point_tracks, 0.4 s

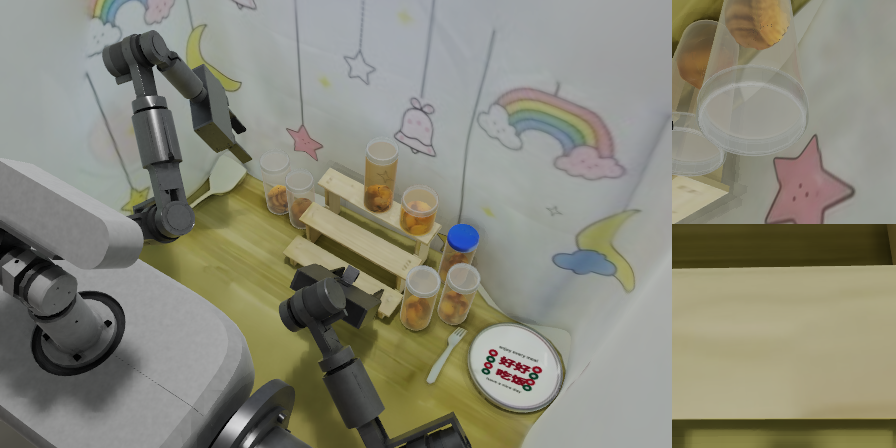R 52 132 1272, 40 -8 91, 83 45 -33, 94. L -211 -182 1288, 36 43 83, -23 -82 52, 79. Camera 1176, -1 -57 -82
0: (338.2, 293.6, 1.163)
1: (338.2, 271.2, 1.291)
2: (381.7, 296.2, 1.254)
10: (213.1, 111.5, 1.188)
11: (239.0, 126.9, 1.314)
12: (245.2, 159.8, 1.262)

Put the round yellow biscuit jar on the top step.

0: (338.3, 291.6, 1.161)
1: (338.6, 269.9, 1.290)
2: (381.9, 294.9, 1.252)
10: (210.7, 122.7, 1.209)
11: (236.2, 140.4, 1.333)
12: (238.9, 172.8, 1.277)
